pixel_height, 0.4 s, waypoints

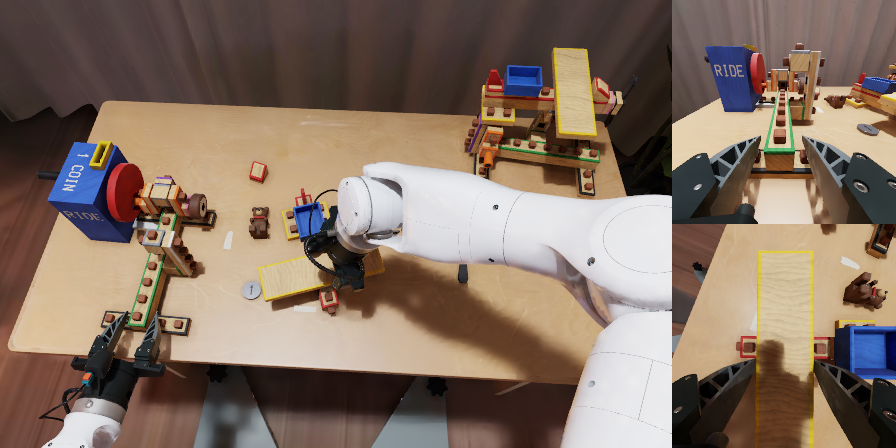R -8 763 317, -26 96 4, -25 -11 96, 63. L -350 788 226, 7 26 96, 100 0 -7, 49. Camera 829, 0 88 47, 100 0 0

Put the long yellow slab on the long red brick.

R332268060500500500459 L139320041500501500501
